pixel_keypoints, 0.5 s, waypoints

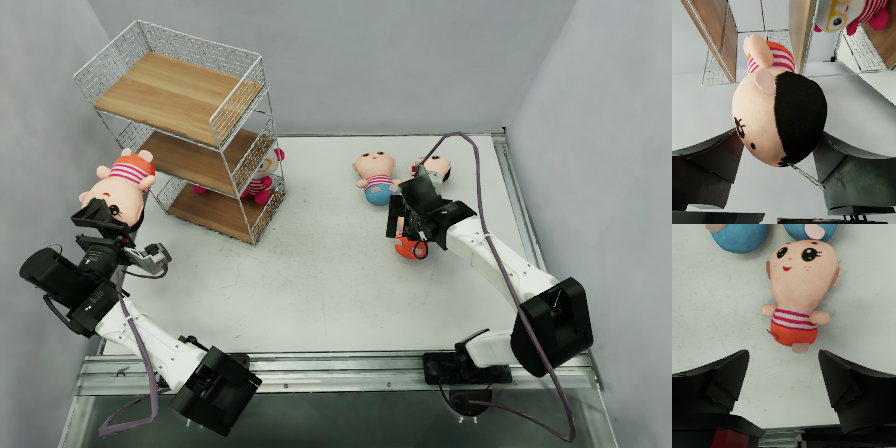R 191 17 947, 3 -9 100, 100 9 -2, 86. L -453 -19 765, 13 -78 61, -4 61 79, 77. Camera 968, 0 -51 -86

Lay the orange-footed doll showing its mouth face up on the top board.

R584526527557509527601519518 L244561500282498479271472521
